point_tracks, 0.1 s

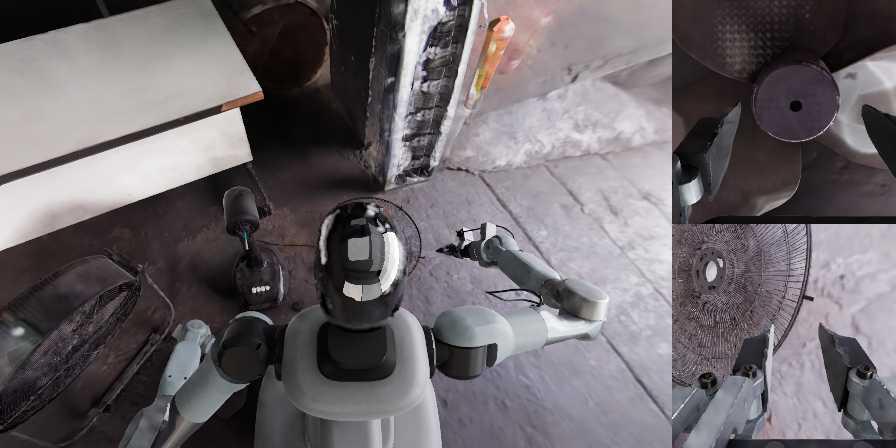R 401 105 1532, -41 8 91, 89 26 37, 28. L -429 483 1464, 0 49 87, 42 -79 45, 75. Camera 1591, 0 -50 -87
0: (462.9, 251.0, 1.423)
1: (436.0, 250.1, 1.523)
2: (446.0, 253.1, 1.541)
10: (209.3, 349.4, 1.359)
11: (225.4, 344.7, 1.485)
12: (210.9, 369.0, 1.443)

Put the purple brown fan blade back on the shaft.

10: (210.2, 350.4, 1.367)
11: (226.3, 345.6, 1.493)
12: (211.8, 370.1, 1.450)
